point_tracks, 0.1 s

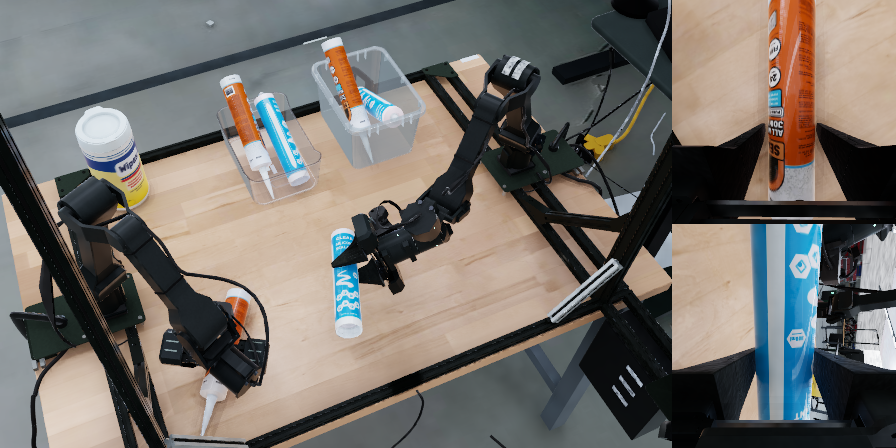R 13 88 1329, -90 41 16, -39 -59 -70, 46. L -210 249 1326, 5 32 95, 99 10 -8, 59. Camera 1225, 0 -61 -79
0: (402.3, 245.2, 1.310)
1: (349.8, 280.9, 1.353)
2: (336.0, 261.3, 1.306)
10: (208.6, 349.0, 1.213)
11: (243.4, 361.6, 1.323)
12: (201.7, 356.6, 1.329)

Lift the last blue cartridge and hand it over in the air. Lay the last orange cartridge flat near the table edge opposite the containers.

0: (402.2, 246.5, 1.317)
1: (346.0, 278.4, 1.346)
2: (337.5, 263.0, 1.308)
10: (208.6, 349.0, 1.213)
11: (243.6, 361.6, 1.323)
12: (201.5, 356.6, 1.329)
